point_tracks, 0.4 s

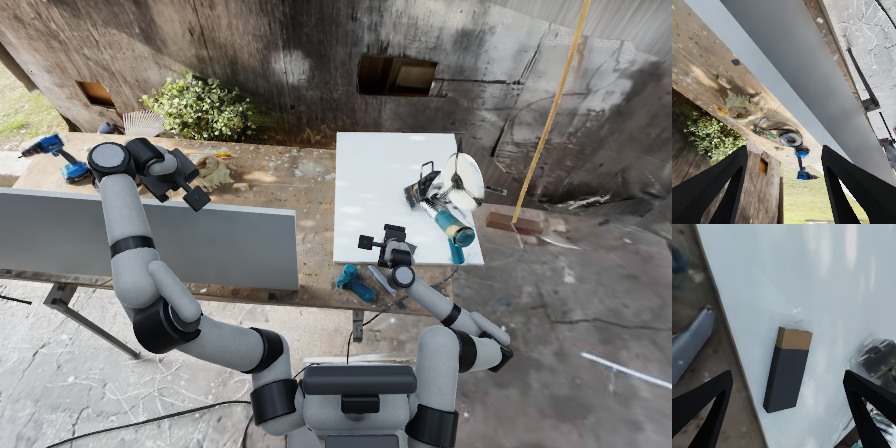R 170 71 1214, -7 0 100, 17 -98 1, 89. L -376 -84 865, -20 31 93, -65 66 -37, 59. Camera 1149, 0 -57 -82
0: (395.9, 248.0, 1.094)
1: (384.6, 261.9, 1.213)
2: (390.3, 229.3, 1.215)
10: (164.6, 164.6, 0.754)
11: (162.3, 199.0, 0.850)
12: (189.6, 177.9, 0.879)

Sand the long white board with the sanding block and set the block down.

0: (378.1, 234.1, 1.100)
1: (376.3, 256.7, 1.207)
2: (381.3, 224.5, 1.226)
10: (167.3, 163.5, 0.761)
11: (162.9, 203.9, 0.846)
12: (184.5, 179.6, 0.885)
